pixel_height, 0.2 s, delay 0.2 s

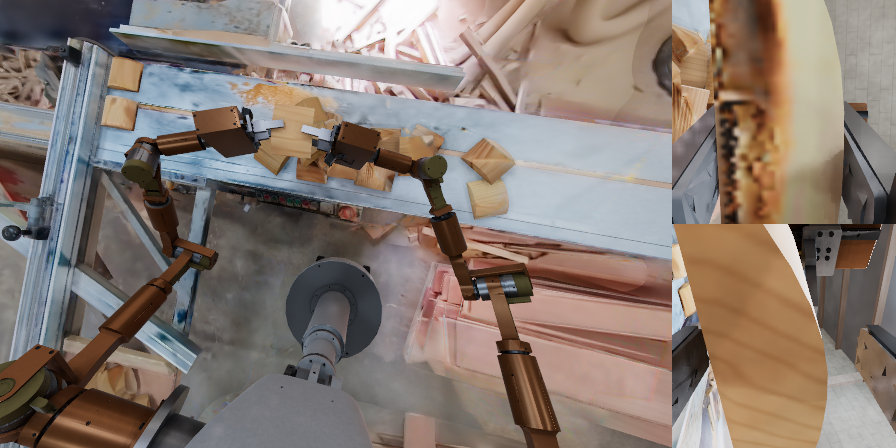R -110 524 214, -95 -20 25, 20 -98 0, 52. L -175 512 230, 96 20 21, 20 -98 -1, 28. Base. Head 12 46. Camera 762, -8 100 2, 100 8 0

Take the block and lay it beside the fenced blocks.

R312134257500500501531 L275126266500501500492 B500500500 E500500
